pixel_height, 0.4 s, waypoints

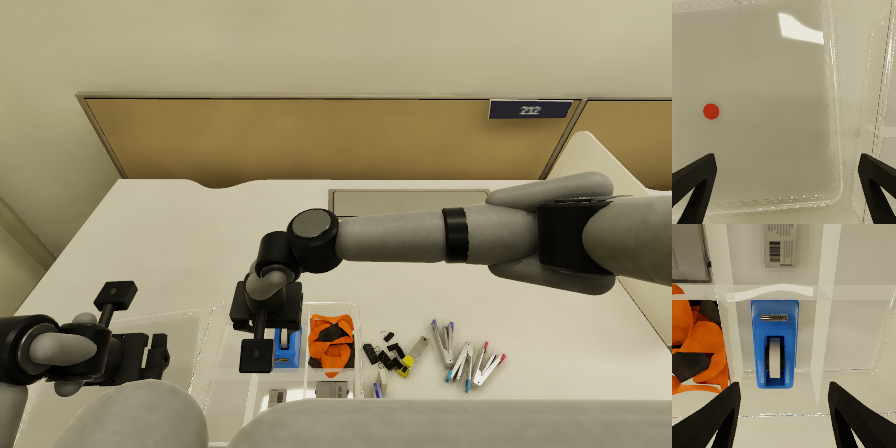R -107 524 278, -2 100 0, -100 -2 0, 55. L -322 535 224, -3 94 35, 100 1 7, 89. Base. Camera 653, 0 70 71, 100 0 0

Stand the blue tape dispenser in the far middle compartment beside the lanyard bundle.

R269341161500499499501 L136362118500500500500 B500500500
